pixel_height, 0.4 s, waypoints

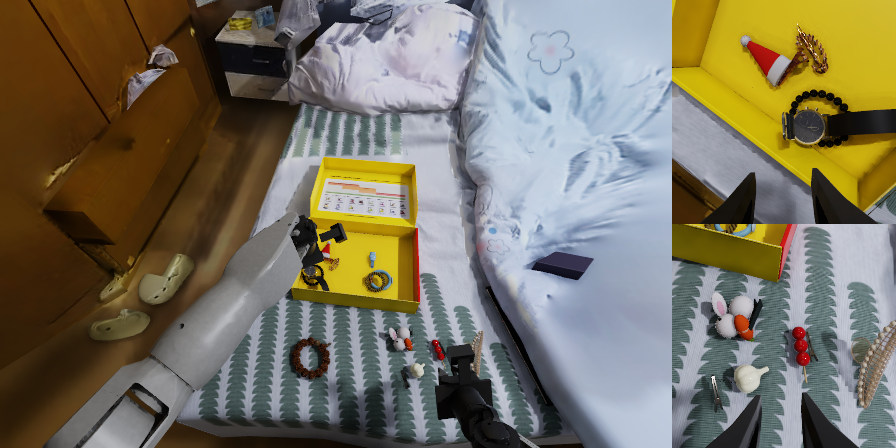R 225 745 173, -4 71 71, 99 -6 11, 24. L -83 744 469, 2 94 35, 35 33 -88, 34. Base. Camera 876, -1 80 60, 100 1 0

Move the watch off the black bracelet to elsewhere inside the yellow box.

R448372131500500501501 L309255128500500500501 B500500500
